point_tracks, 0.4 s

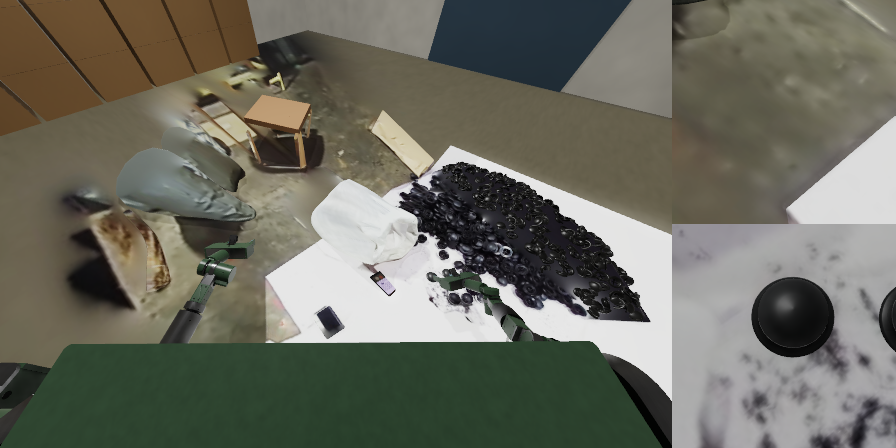R 554 269 1089, -14 4 99, 97 -19 15, 86. L -409 82 928, -2 -18 98, 100 -1 2, 86. Base. Camera 1161, 0 -59 -81
0: (460.4, 281.4, 0.970)
1: (434.2, 278.5, 1.081)
2: (452.7, 273.9, 1.097)
10: (229.7, 251.1, 0.810)
11: (254.9, 242.5, 0.929)
12: (230.5, 242.7, 0.927)
base: (0.000, 0.000, 0.000)

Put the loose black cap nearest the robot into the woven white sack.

0: (460.9, 283.1, 0.972)
1: (434.8, 280.2, 1.083)
2: (453.2, 275.5, 1.098)
base: (0.000, 0.000, -0.001)
